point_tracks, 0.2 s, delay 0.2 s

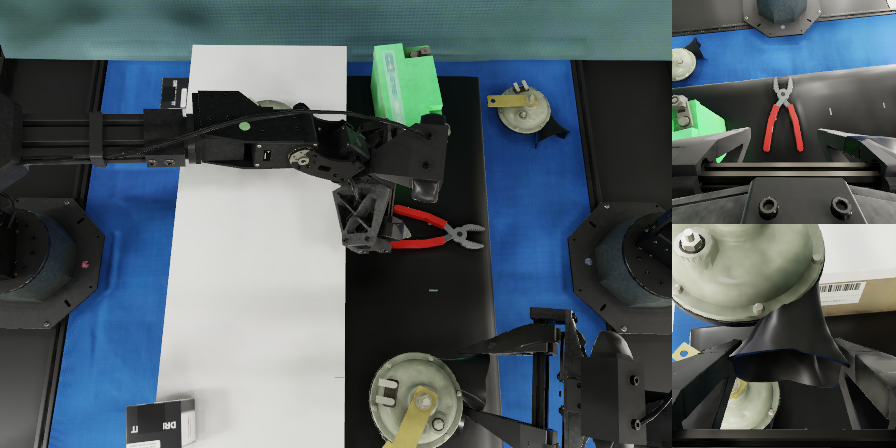R 131 156 517, -88 2 47, 12 -96 27, 48. L 91 -24 655, 61 31 73, -14 95 -28, 68. Camera 811, 0 -28 -96
0: (602.8, 396.4, 0.460)
1: (465.7, 416.1, 0.508)
2: (469.3, 345.5, 0.526)
10: (352.1, 168.7, 0.567)
11: (404.8, 238.4, 0.642)
12: (411.8, 173.0, 0.667)

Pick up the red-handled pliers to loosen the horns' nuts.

0: (602.5, 395.8, 0.460)
1: (466.6, 391.8, 0.513)
2: (467.9, 367.4, 0.520)
10: (366.7, 180.3, 0.595)
11: (410.6, 245.9, 0.675)
12: (417.2, 183.1, 0.699)
